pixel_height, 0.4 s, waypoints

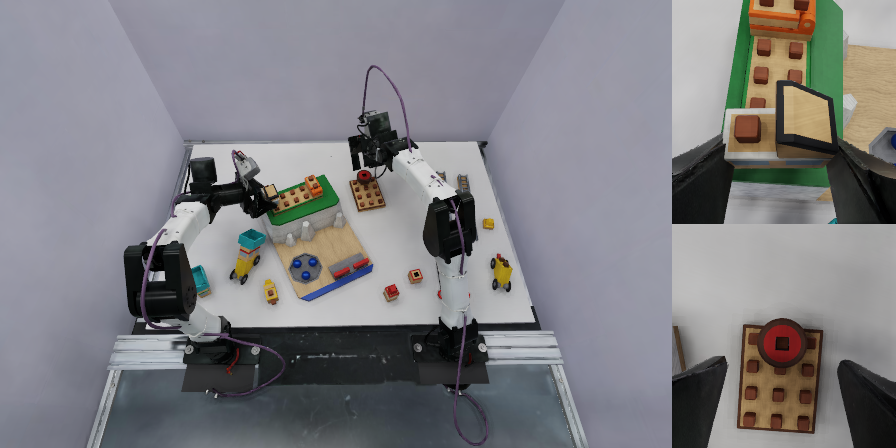R 111 813 723, -20 70 69, 96 0 28, 76. L -182 783 558, 83 33 45, 51 -9 -86, 63. Camera 950, 1 86 51, 100 -1 0

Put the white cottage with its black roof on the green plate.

R368160137500500500499 L271193178510507498487
